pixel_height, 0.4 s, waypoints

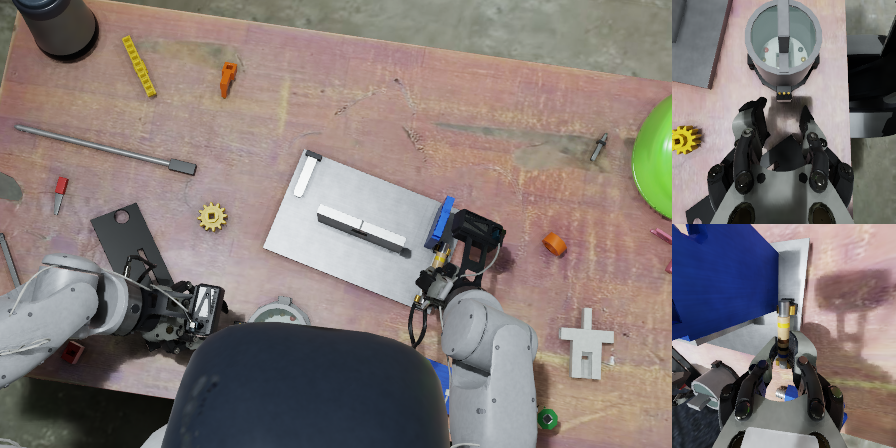R 151 1263 118, -16 89 42, 89 31 -32, 14. L -181 1255 43, 69 71 -12, -16 -1 -99, 42. Camera 1303, 0 99 15, 100 0 0

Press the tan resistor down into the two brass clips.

R434278031492500503486 L214325048500499500501
